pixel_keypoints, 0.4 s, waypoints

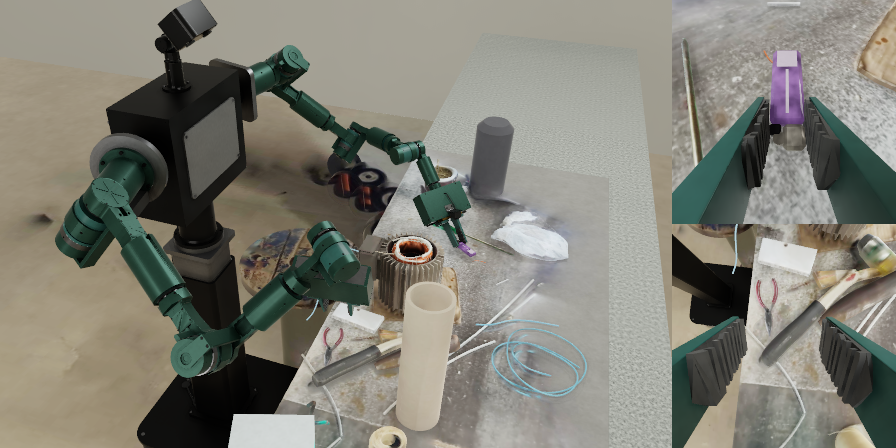R 5 174 1309, 10 53 85, 97 13 -19, 50. L 357 49 1798, 38 92 -13, -85 30 -43, 23. Camera 1086, 0 -83 -56

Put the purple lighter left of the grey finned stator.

R497585500485617500519626499 L605473502614534500629525504
